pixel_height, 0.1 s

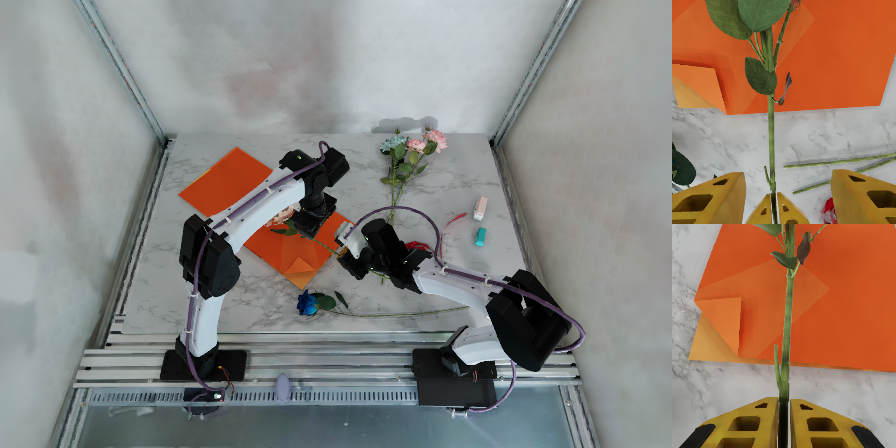R 24 861 416, -62 67 41, 56 1 83, 5. L -41 805 471, 6 100 7, 56 -9 82, 41. Camera 967, 1 86 51, 100 -1 0

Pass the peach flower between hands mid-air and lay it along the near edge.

R338251118505494507495 L315229161496500503499
